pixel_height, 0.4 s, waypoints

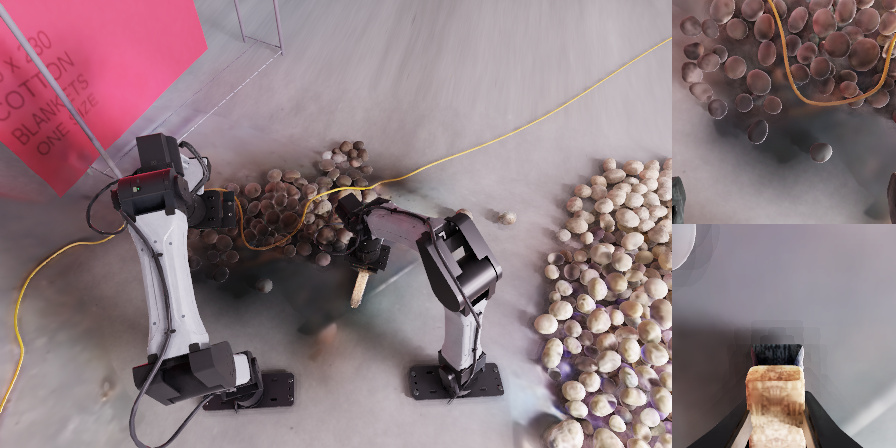R 56 901 449, -2 100 0, 96 2 -29, 22. L -271 622 429, -4 89 46, 100 0 8, 98. Camera 929, -2 84 55, 100 2 0

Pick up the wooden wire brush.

R371239127532525557478 L258214296509484474488
